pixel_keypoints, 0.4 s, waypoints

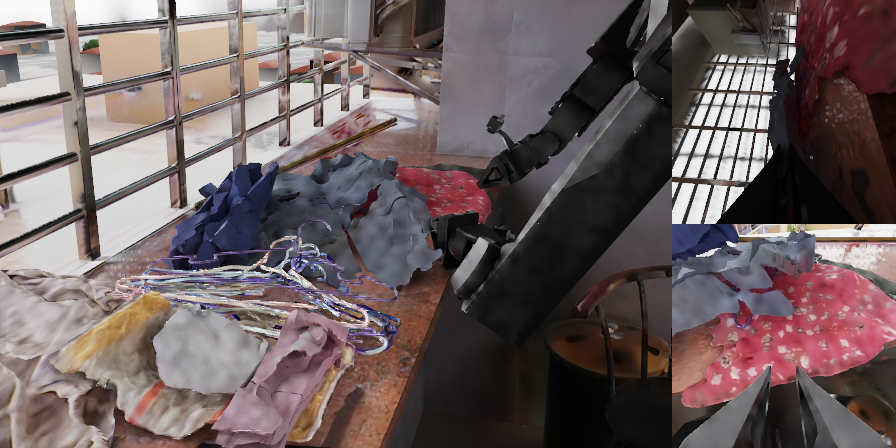R 317 -90 1513, -68 46 57, 49 -29 82, 29. L 187 0 1336, -41 -34 84, -1 93 37, 10. Camera 492, 0 -95 -32

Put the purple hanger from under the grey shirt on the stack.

R693394499643441498651432501 L636529499598509500599479497
